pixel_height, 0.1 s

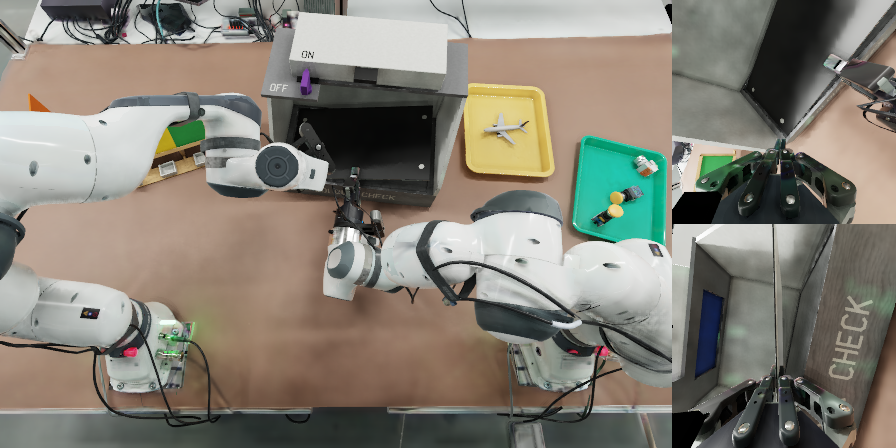R 42 927 493, 13 -1 99, 22 98 -2, 4. L -126 855 467, -6 87 49, 51 44 -74, 0. Camera 1042, -1 94 35, 100 1 0

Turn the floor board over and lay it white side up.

R357174129502499523496 L271165230505501501500
